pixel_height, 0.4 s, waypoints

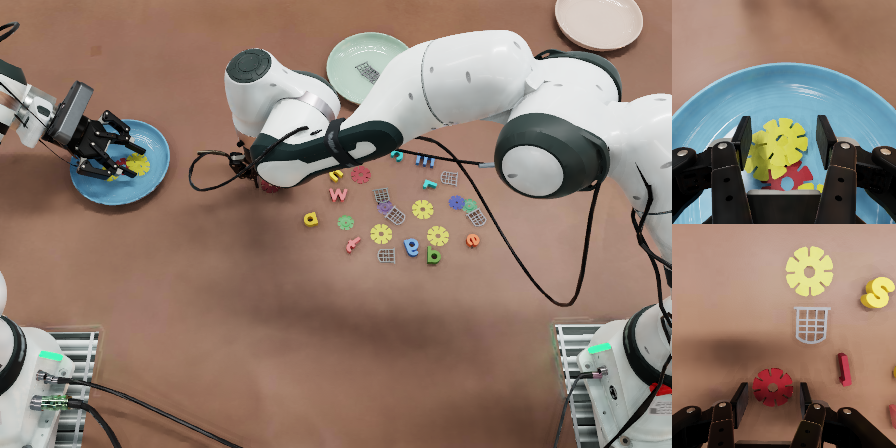R -125 1068 584, 1 100 -1, 100 -1 1, 53. L -399 1054 620, 77 62 -16, -20 0 -98, 53. Camera 1083, 0 91 42, 100 0 0

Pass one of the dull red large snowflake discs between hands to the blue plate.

R270182012501501502501 L136162028500500499499
